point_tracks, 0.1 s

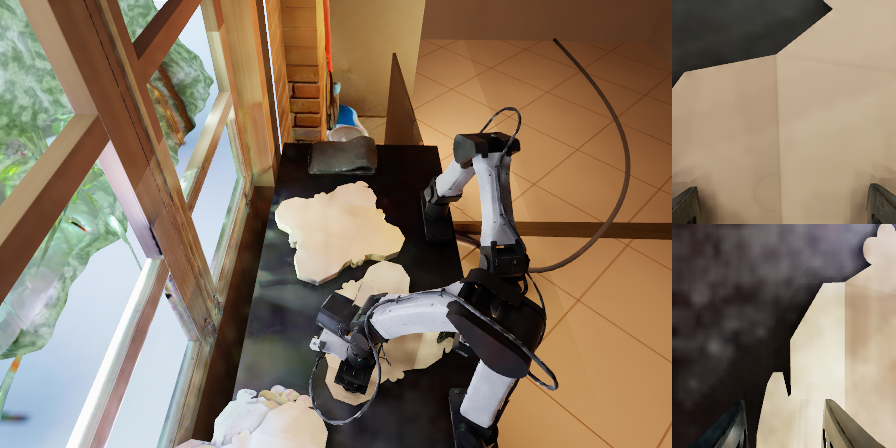R 253 265 982, -46 76 46, -87 -49 -5, 36. L 42 326 961, -10 65 75, 35 -68 64, 76. Camera 936, 0 -69 -72
0: (481.6, 306.0, 0.927)
1: (459.6, 348.2, 0.984)
2: (438.3, 336.2, 0.981)
10: (363.3, 348.6, 0.871)
11: (362.3, 353.4, 0.992)
12: (348.0, 392.9, 0.930)

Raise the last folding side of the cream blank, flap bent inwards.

0: (474.7, 299.2, 0.925)
1: (448.1, 338.9, 0.985)
2: (428.0, 326.0, 0.978)
10: (369.1, 354.8, 0.876)
11: (372.5, 360.9, 0.995)
12: (359.3, 400.8, 0.933)
